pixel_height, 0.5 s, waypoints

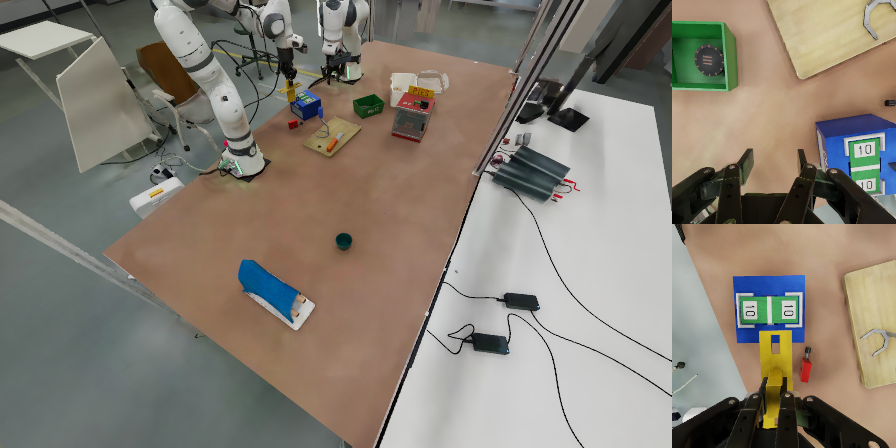R -251 679 1398, 0 100 0, 66 0 -75, 17. L -27 721 1493, -4 100 8, -86 1 -51, 54. Camera 891, -1 81 58, 100 2 0

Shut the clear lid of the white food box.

R303075211500500500484 L362078177509518504501
